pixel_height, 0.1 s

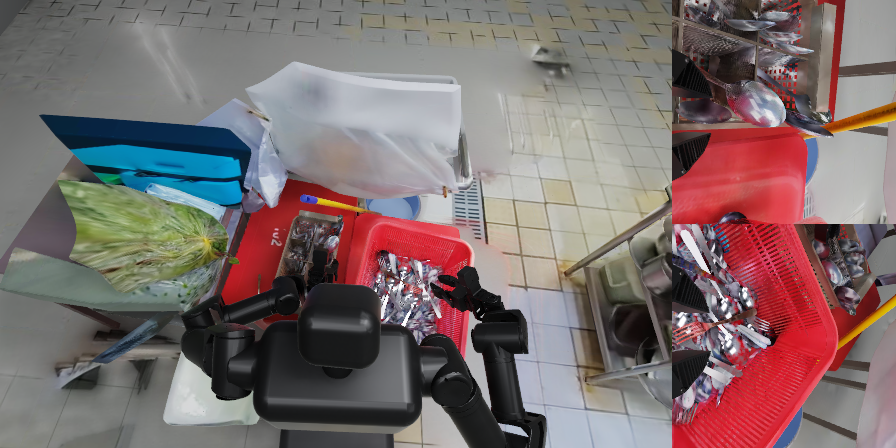R 339 1132 421, -46 66 59, 79 0 61, 31. L -24 1238 543, 19 65 74, 98 -6 -20, 29. Camera 1386, 0 87 50, 100 0 0

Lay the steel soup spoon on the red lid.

R437283254500500500501 L330260137500500500501
